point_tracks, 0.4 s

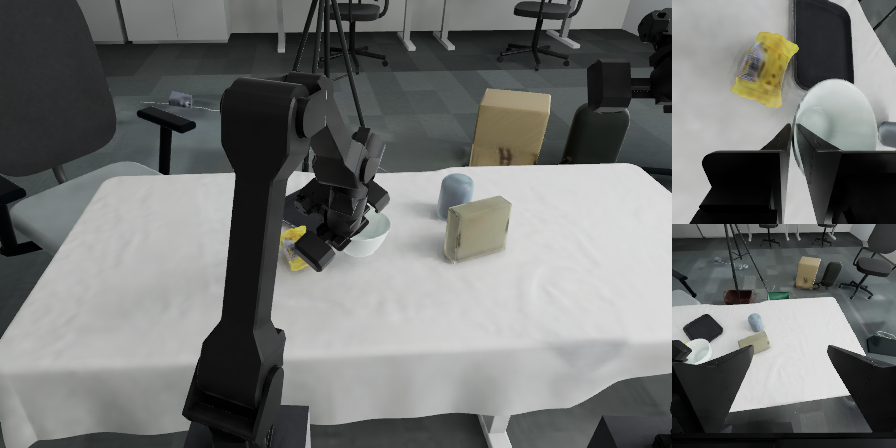R 410 -160 683, 4 11 99, 100 2 -4, 86. L 8 29 911, -8 44 90, 66 -65 37, 4. Camera 612, 1 -83 -56
0: (695.7, 70.4, 0.564)
1: (596.6, 106.5, 0.685)
2: (675.9, 107.3, 0.681)
10: (346.4, 209.8, 0.804)
11: (344.5, 235.8, 0.916)
12: (335.8, 244.6, 0.907)

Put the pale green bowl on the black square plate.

0: (695.8, 70.4, 0.564)
1: (596.7, 106.4, 0.685)
2: (675.9, 107.4, 0.681)
10: (331.5, 180.9, 0.867)
11: (335.3, 210.6, 0.976)
12: (327.6, 216.6, 0.970)
